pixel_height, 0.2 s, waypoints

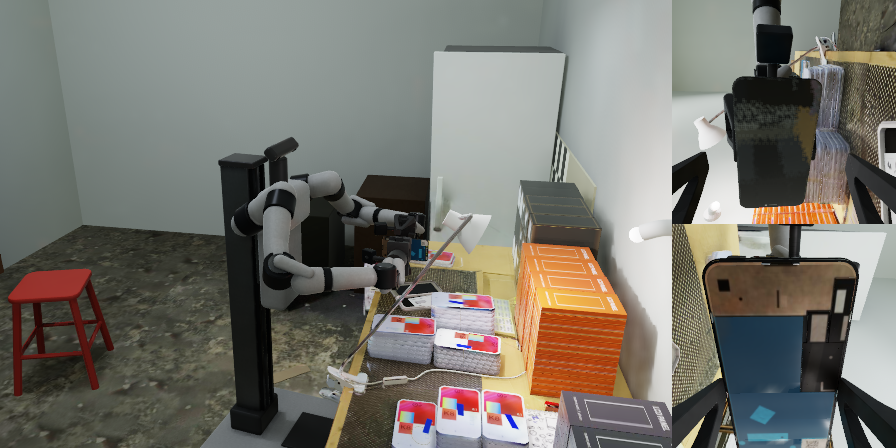R 211 698 1681, 33 7 94, -2 -100 8, 70. L 203 700 1754, -33 2 -94, 1 100 2, 89. Base. Camera 863, 0 34 94, 100 0 0

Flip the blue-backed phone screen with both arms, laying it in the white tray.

R403251160503499502490 L399242164499500500499 B500500500
